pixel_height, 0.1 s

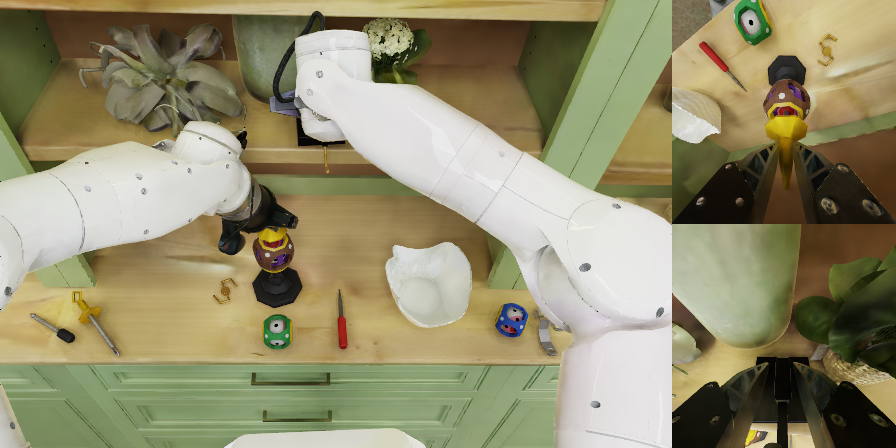R -15 513 670, -7 65 75, 99 -1 10, 32. L -99 698 599, 20 87 45, -92 0 40, 14. Camera 909, 2 76 65, 100 -2 0

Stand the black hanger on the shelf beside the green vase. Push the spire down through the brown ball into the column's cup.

R319110395500500500501 L271222204500500501486
